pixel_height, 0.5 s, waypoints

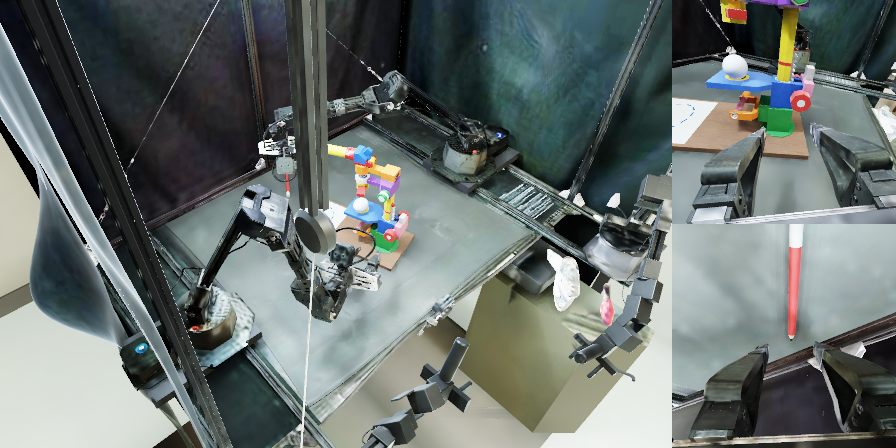R -160 967 1234, -1 97 26, -99 2 -11, 46. L 77 921 822, 49 4 87, 86 -17 -48, 47. Camera 1017, 0 71 71, 100 0 0

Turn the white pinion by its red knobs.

R286162061500501502501 L377250097502501498501
